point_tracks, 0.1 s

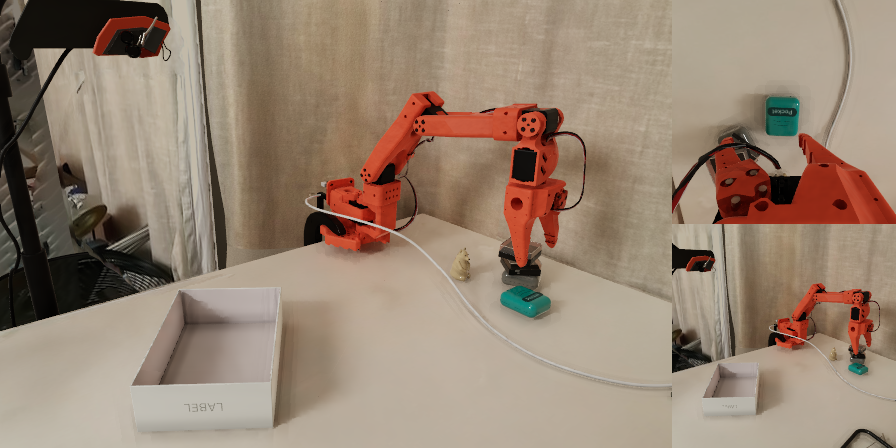R 230 34 582, 2 94 33, -79 22 -57, 54. Camera 314, 1 -93 -36
0: (541.9, 151.8, 0.542)
1: (547.4, 244.8, 0.603)
2: (511.5, 260.6, 0.561)

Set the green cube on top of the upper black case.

0: (539.2, 163.4, 0.542)
1: (544.4, 255.0, 0.604)
2: (507.0, 271.5, 0.561)
